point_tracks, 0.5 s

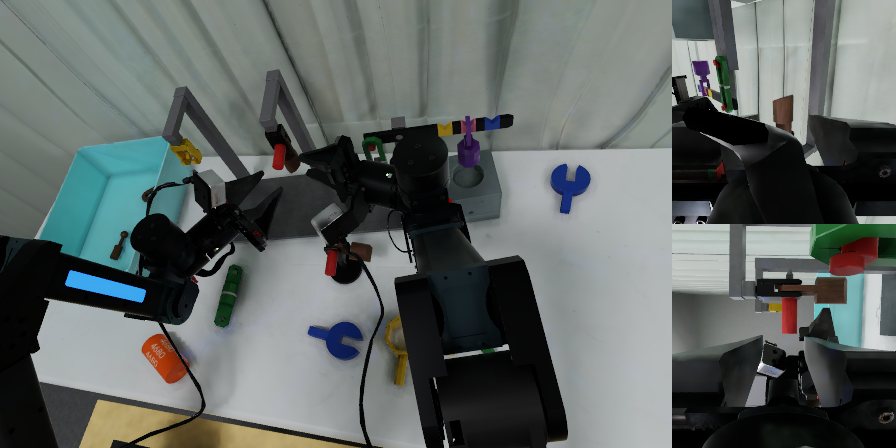R -36 -84 639, -87 -27 41, 25 47 85, 34. L -111 -63 718, 71 -68 18, -65 -55 52, 51. Camera 705, -26 -49 -84
0: (387.1, 185.0, 0.589)
1: (305.1, 154.4, 0.616)
2: (316.4, 176.0, 0.661)
10: (211.4, 235.5, 0.696)
11: (255.7, 174.4, 0.736)
12: (280.7, 196.5, 0.699)

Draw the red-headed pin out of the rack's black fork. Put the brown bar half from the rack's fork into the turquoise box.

0: (386.9, 188.3, 0.596)
1: (306.1, 158.6, 0.624)
2: (317.4, 180.4, 0.669)
10: (211.4, 235.5, 0.696)
11: (255.5, 174.3, 0.736)
12: (281.0, 196.7, 0.699)
